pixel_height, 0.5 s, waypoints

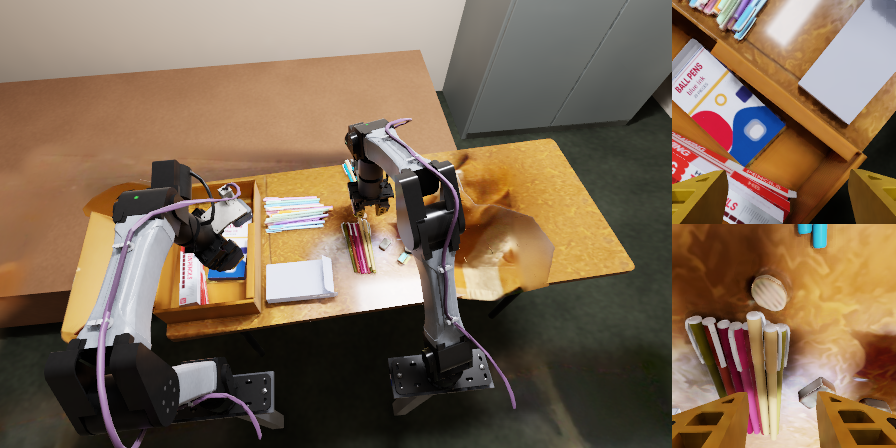R 67 783 527, 2 99 -12, 99 0 15, 32. L -244 659 365, 22 94 27, 71 4 -71, 60. Camera 854, -2 85 53, 100 2 0

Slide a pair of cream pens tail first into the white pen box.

R370216075493502499499 L253258144496549500499
